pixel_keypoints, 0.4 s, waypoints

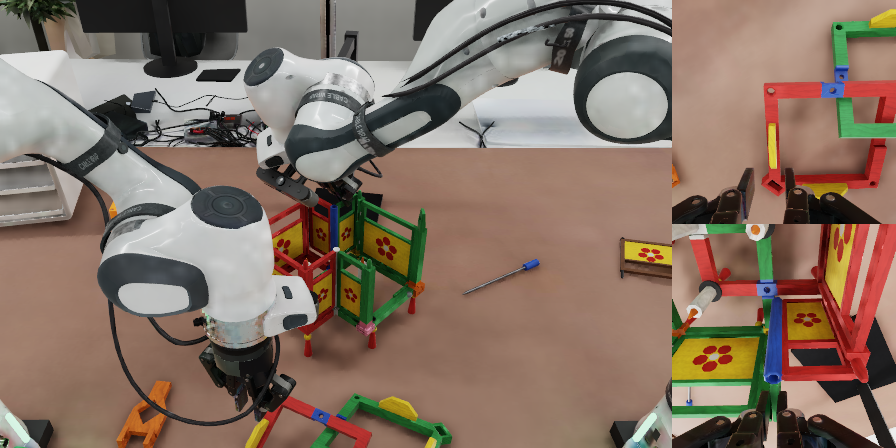R 17 -51 1094, 34 49 80, -73 -40 55, 7. L -117 252 804, -1 76 65, 90 29 -33, 25. Camera 817, 1 -81 -59

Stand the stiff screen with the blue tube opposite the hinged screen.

R485406502512464504505458501 L408692500431783499401761501
